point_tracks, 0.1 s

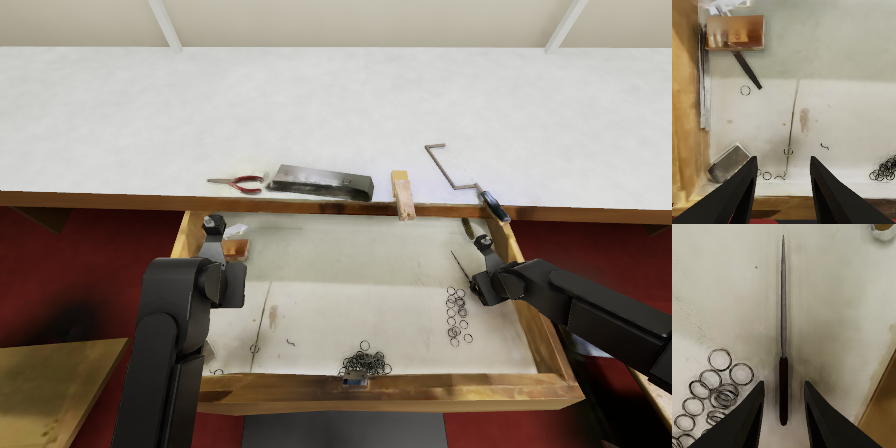R 338 145 701, -9 28 96, 93 -31 17, 31. L -188 112 528, 0 25 97, 100 0 0, 41. Base. Camera 710, 0 -49 -87
0: (513.2, 280.9, 0.587)
1: (470.6, 289.6, 0.697)
2: (489.0, 282.1, 0.706)
10: (199.6, 283.8, 0.411)
11: (246.7, 287.4, 0.528)
12: (212.4, 287.4, 0.528)
base: (0.000, 0.000, 0.000)

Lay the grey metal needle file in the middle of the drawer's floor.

0: (513.4, 280.6, 0.587)
1: (470.6, 289.4, 0.698)
2: (489.5, 281.6, 0.707)
10: (199.6, 283.9, 0.412)
11: (246.7, 287.5, 0.528)
12: (212.5, 287.5, 0.528)
